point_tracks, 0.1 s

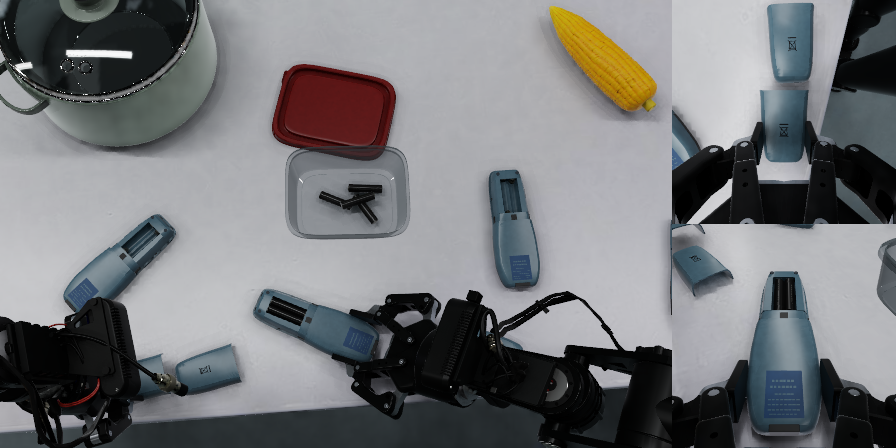R 17 133 859, -75 -12 64, 38 -88 28, 53. L -235 177 827, 21 25 95, 26 92 -30, 41. Camera 877, -1 -31 -95
0: (436.9, 362.6, 0.782)
1: (338.7, 366.6, 0.849)
2: (362.0, 309.1, 0.869)
10: (68.7, 375.4, 0.713)
11: (132.3, 408.2, 0.818)
12: (122.7, 354.8, 0.836)

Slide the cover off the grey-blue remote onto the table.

0: (437.9, 362.2, 0.782)
1: (346.6, 349.7, 0.856)
2: (357.2, 324.0, 0.865)
10: (65.6, 376.9, 0.719)
11: (125.9, 390.1, 0.830)
12: (122.5, 372.9, 0.836)
